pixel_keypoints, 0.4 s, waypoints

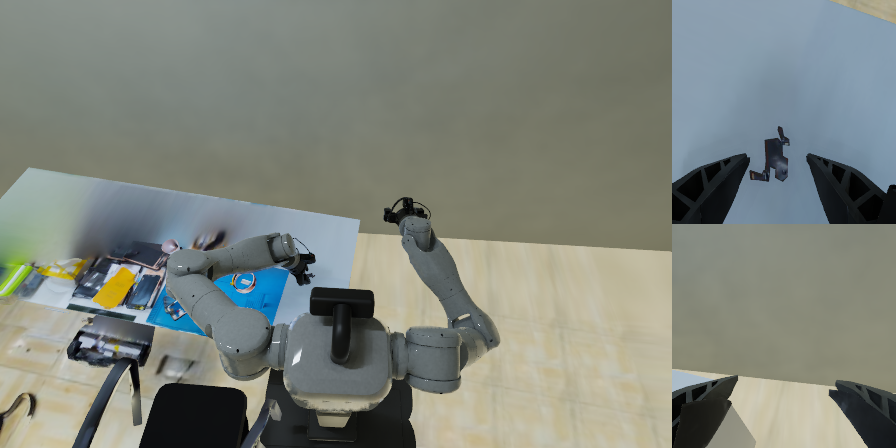R 235 -50 1286, -3 -37 93, 100 -1 3, 79. L -112 201 1368, 32 47 82, 19 82 -54, 47. Camera 1265, 2 -55 -83

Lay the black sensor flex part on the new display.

R571497500549480500579480500 L459559501472580510471572493
